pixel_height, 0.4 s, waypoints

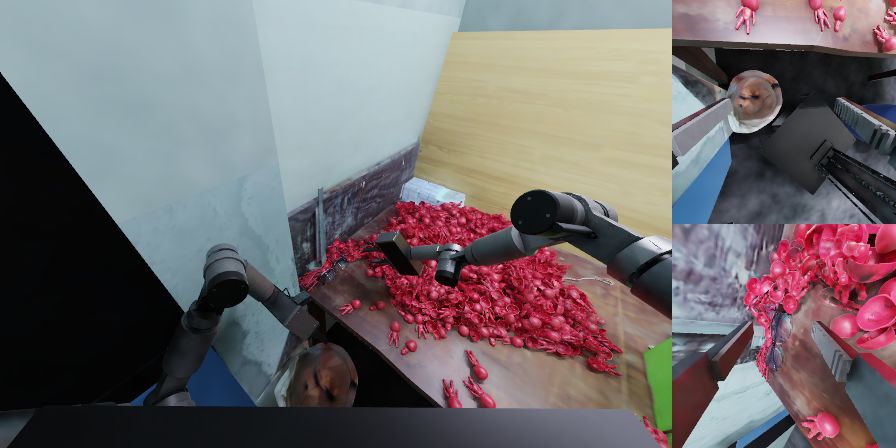R 127 617 582, -58 61 53, 61 76 -21, 51. L -59 564 282, 42 91 7, 68 -26 -69, 92. Base. Camera 720, 0 63 78, 100 0 0

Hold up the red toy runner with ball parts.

R374258083478527488501 L312329156500500500500
